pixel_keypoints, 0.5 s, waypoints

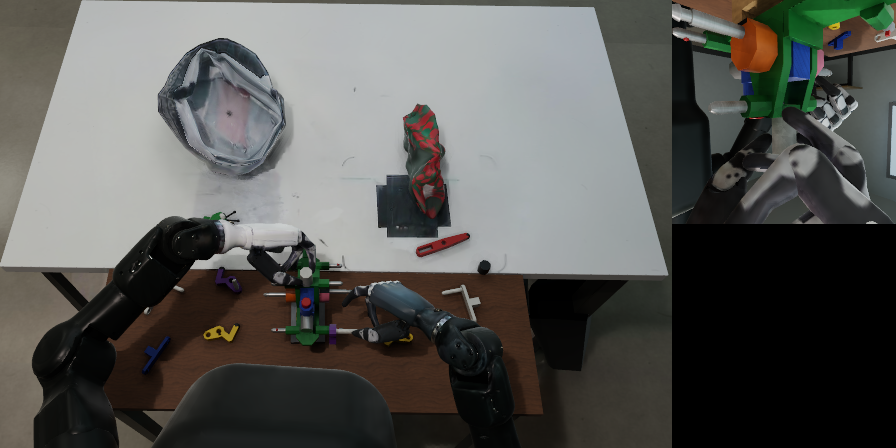R 25 160 1028, -94 33 8, -30 -92 26, 44, tips -75 84 153, -81 144 162, -83 101 130, -110 121 131, -96 103 84. L -51 87 1017, 69 72 -8, 70 -63 34, 20, tips 65 99 154, 69 142 159, 74 111 130, 101 133 132, 88 112 84. Camera 1102, 1 -49 -87

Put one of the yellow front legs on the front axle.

R584582472539666506515607502t500498500i500502500r500500500 L421502501473573498465585505t500500500i500500500m500500500
